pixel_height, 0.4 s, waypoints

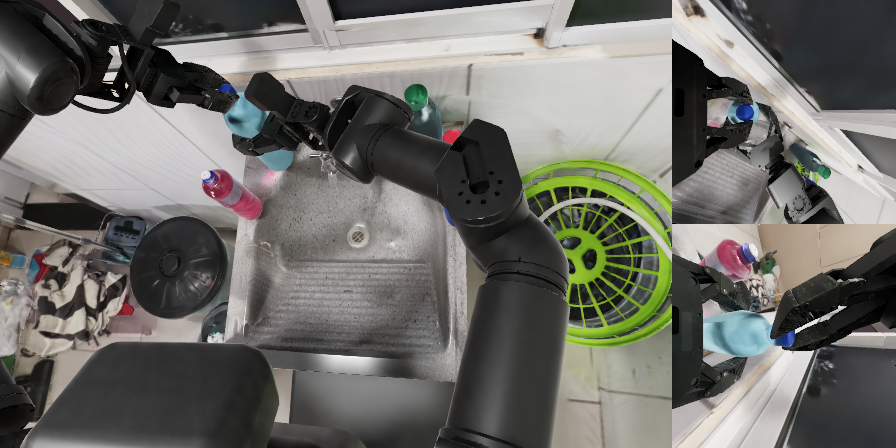R -363 762 451, -82 41 40, 44 -1 90, 78. L -344 666 448, 41 87 27, 57 -1 -82, 31. Camera 948, -21 94 27, 98 22 0

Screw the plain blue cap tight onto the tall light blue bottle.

R241119186500499500486 L227097279500576504489
